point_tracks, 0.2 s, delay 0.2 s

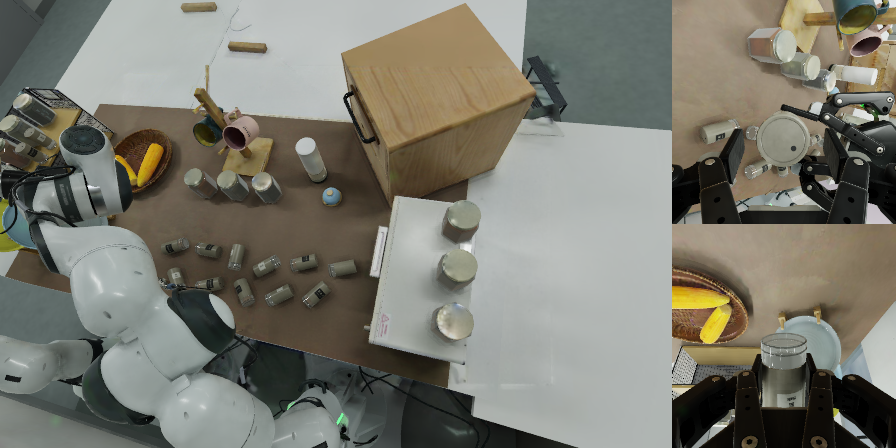R -654 -90 896, -49 22 84, -16 93 -33, 40. L -690 -99 876, 80 -1 60, 51 -50 -70, 67. Camera 936, -17 -35 -92
0: (99.8, 178.1, 0.794)
1: (110.0, 183.1, 0.906)
2: (101.6, 201.9, 0.886)
10: (27.9, 185.7, 0.805)
11: (87.1, 179.1, 0.846)
12: (88.2, 197.3, 0.907)

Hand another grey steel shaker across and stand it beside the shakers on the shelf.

0: (100.3, 178.7, 0.795)
1: (107.7, 189.8, 0.900)
2: (104.9, 196.1, 0.893)
10: (27.9, 185.7, 0.805)
11: (87.1, 179.1, 0.846)
12: (88.3, 197.3, 0.907)
